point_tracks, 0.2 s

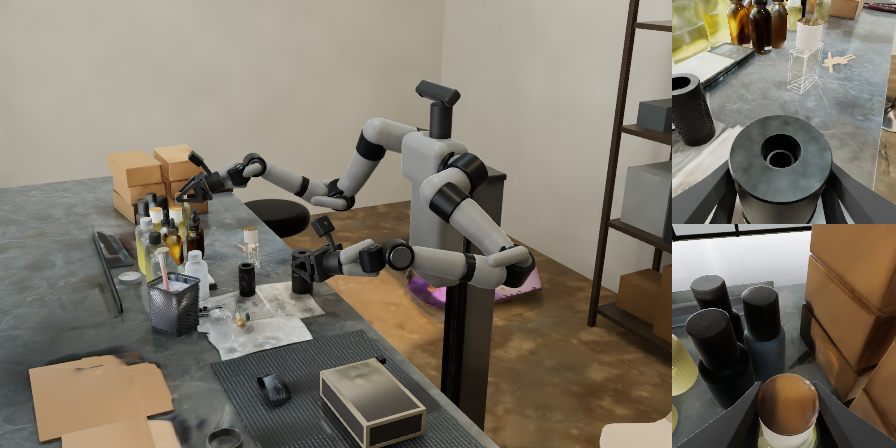R -462 -80 2178, -92 40 -4, -19 -34 92, 33. L -80 92 1746, -76 4 65, 62 -27 74, 50. Base. Camera 758, 0 -94 -34
0: (217.5, 180.9, 2.183)
1: (180.0, 199.6, 2.153)
2: (180.1, 194.2, 2.202)
10: (340.9, 262.5, 1.668)
11: (311.8, 258.4, 1.772)
12: (292.5, 267.6, 1.720)
base: (0.000, 0.000, 0.000)

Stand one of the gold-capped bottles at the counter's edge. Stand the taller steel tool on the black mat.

0: (217.5, 176.6, 2.179)
1: (180.1, 195.0, 2.156)
2: (180.3, 190.8, 2.194)
10: (341.2, 255.1, 1.663)
11: (310.0, 251.9, 1.762)
12: (294.6, 258.9, 1.720)
